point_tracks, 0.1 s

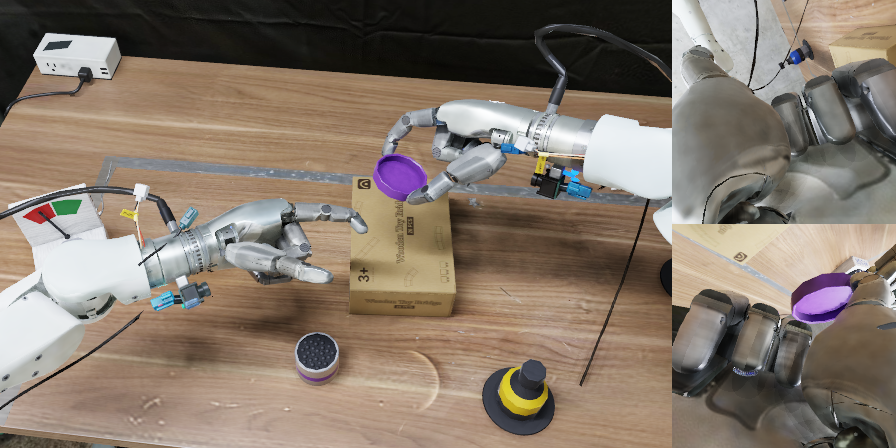R 88 -57 830, -62 60 51, 34 79 -51, 61, tips -49 -131 234, -47 -206 235, -13 -144 130, 6 -146 130, 25 -150 123. L 4 41 769, 88 44 -20, 42 -49 76, 86, tips -48 116 237, -48 216 235, -12 143 138, 9 144 134, 28 149 125. Camera 849, 0 -60 -80
0: (479.7, 110.0, 0.769)
1: (395.2, 152.7, 0.850)
2: (421.7, 203.0, 0.809)
3: (-0.049, -0.131, 0.234)
4: (-0.047, -0.206, 0.235)
5: (-0.013, -0.144, 0.130)
6: (0.006, -0.146, 0.130)
7: (0.025, -0.150, 0.123)
10: (249.7, 214.2, 0.793)
11: (358.4, 236.8, 0.809)
12: (319.4, 287.2, 0.729)
13: (-0.048, 0.116, 0.237)
14: (-0.048, 0.216, 0.235)
15: (-0.012, 0.143, 0.138)
16: (0.009, 0.144, 0.134)
17: (0.028, 0.149, 0.125)

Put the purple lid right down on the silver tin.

0: (494.7, 100.9, 0.729)
1: (405.7, 158.6, 0.790)
2: (421.0, 184.1, 0.772)
10: (261.0, 216.7, 0.790)
11: (374.2, 223.6, 0.787)
12: (331.3, 264.4, 0.700)
13: (-0.047, 0.117, 0.237)
14: (-0.048, 0.215, 0.235)
